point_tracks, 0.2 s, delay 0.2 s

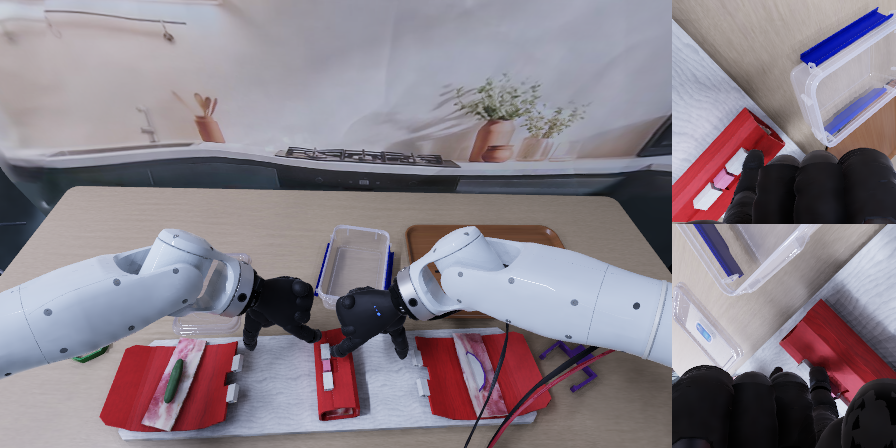R 54 195 662, 13 62 77, 99 -7 -11, 92, tips -44 -96 208, -35 -213 200, -10 -146 111, 0 -145 100, 18 -139 91. L -94 173 658, -13 66 74, 97 -6 23, 91, tips -26 87 210, -16 203 208, -2 137 116, 12 137 103, 26 136 94. Camera 698, 0 -69 -72
0: (360.2, 300.0, 0.569)
1: (335.1, 331.3, 0.668)
2: (396.2, 329.2, 0.656)
3: (-0.044, -0.096, 0.208)
4: (-0.035, -0.213, 0.200)
5: (-0.010, -0.146, 0.111)
6: (0.000, -0.145, 0.100)
7: (0.018, -0.139, 0.091)
10: (286.5, 283.3, 0.569)
11: (314.6, 315.3, 0.670)
12: (253.1, 322.6, 0.645)
13: (-0.026, 0.087, 0.210)
14: (-0.016, 0.203, 0.208)
15: (-0.002, 0.137, 0.116)
16: (0.012, 0.137, 0.103)
17: (0.026, 0.136, 0.094)

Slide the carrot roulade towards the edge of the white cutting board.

0: (360.8, 301.4, 0.571)
1: (335.6, 332.7, 0.670)
2: (397.8, 330.3, 0.656)
3: (-0.043, -0.096, 0.208)
10: (289.4, 282.1, 0.579)
11: (316.8, 313.4, 0.681)
12: (254.7, 318.8, 0.657)
